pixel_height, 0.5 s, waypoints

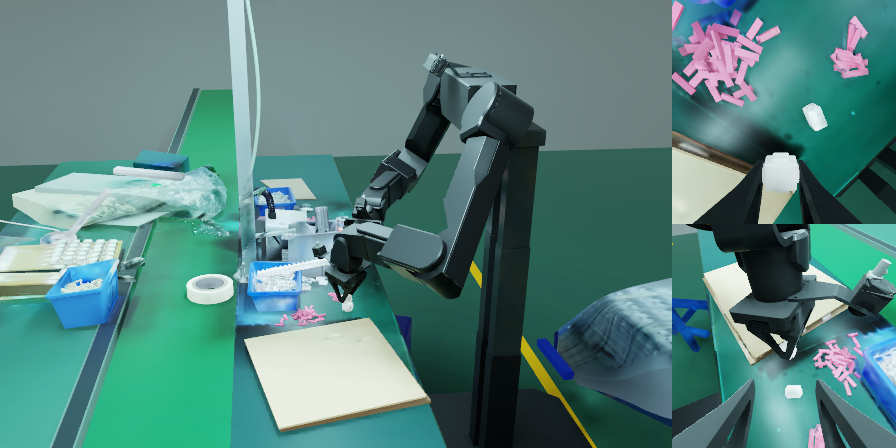R 53 732 1785, -25 47 -84, -96 1 29, 48. L 22 808 1700, -7 97 25, 64 -15 75, 27. Camera 877, 0 34 94, 100 0 0

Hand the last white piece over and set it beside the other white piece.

R357254145500500500501 L345282104535484483488
